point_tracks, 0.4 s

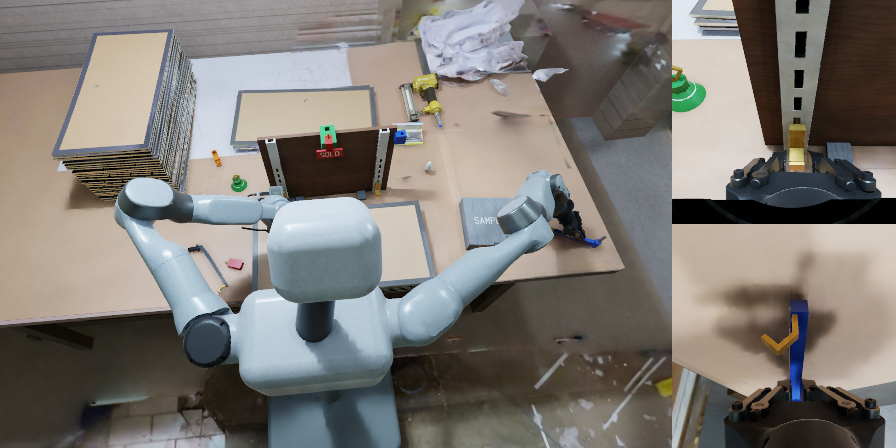R 848 55 1316, 71 57 41, 40 -81 43, 12. L -186 -83 1388, -6 -20 98, 99 -10 4, 25. Camera 1215, -1 -47 -88
0: (568.0, 219.7, 1.266)
1: (583.5, 243.8, 1.309)
2: (584.7, 236.1, 1.323)
10: (281.9, 206.1, 1.271)
11: (290.7, 200.5, 1.389)
12: (278.3, 201.7, 1.387)

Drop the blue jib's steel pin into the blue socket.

0: (571.6, 214.4, 1.242)
1: (586.6, 237.7, 1.289)
2: (587.4, 232.8, 1.298)
10: (282.0, 206.1, 1.271)
11: (291.0, 200.4, 1.389)
12: (278.0, 201.7, 1.387)
